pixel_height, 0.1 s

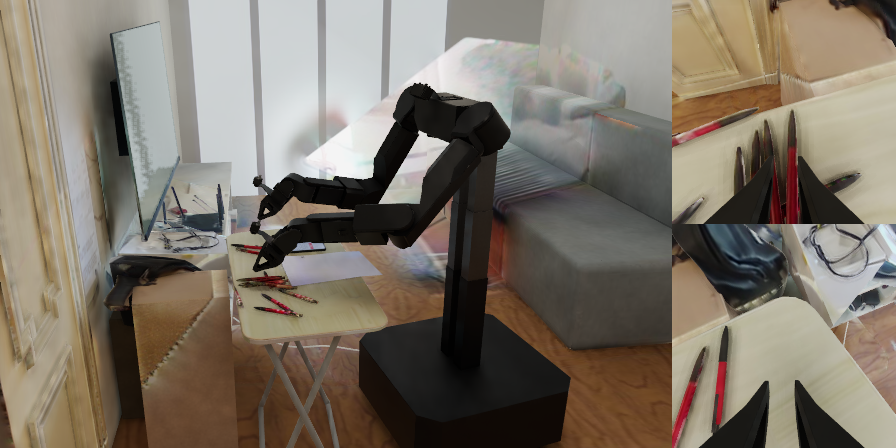R -260 710 2027, -63 75 17, 26 -1 97, 19. L -235 749 1679, -71 70 7, 9 -2 100, 18. Camera 803, 0 34 94, 100 0 0

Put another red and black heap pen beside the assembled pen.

R262216093500500500501 L259270040499501499501
